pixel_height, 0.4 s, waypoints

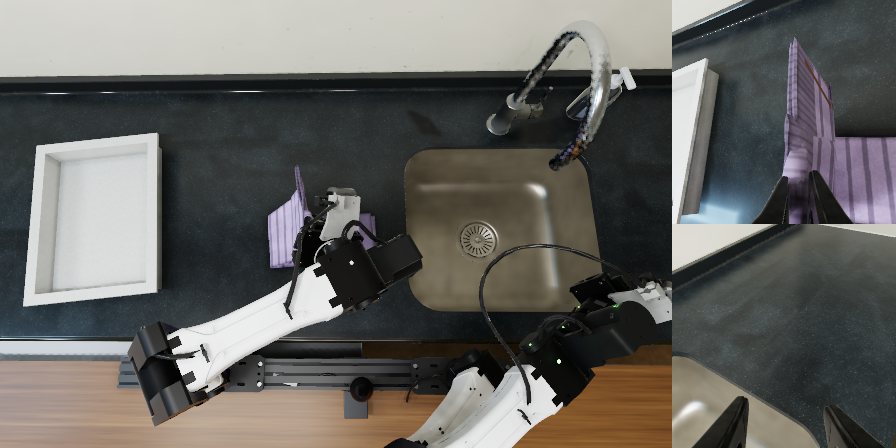R 473 691 66, 78 35 51, 54 1 -84, 33. L -61 678 173, -39 62 68, 86 52 2, 12. Camera 915, -3 97 24, 100 3 0

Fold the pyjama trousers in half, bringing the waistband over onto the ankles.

R635286223500500500501 L337228193502500510488
